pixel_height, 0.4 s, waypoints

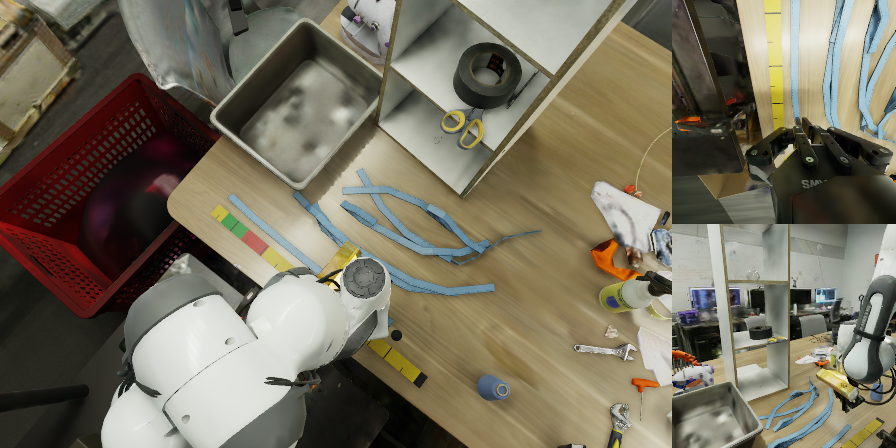R 82 1185 109, 7 100 -5, 65 -1 76, 5. Camera 1320, 1 97 24, 100 -1 0

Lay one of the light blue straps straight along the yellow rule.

R388325091502499504495
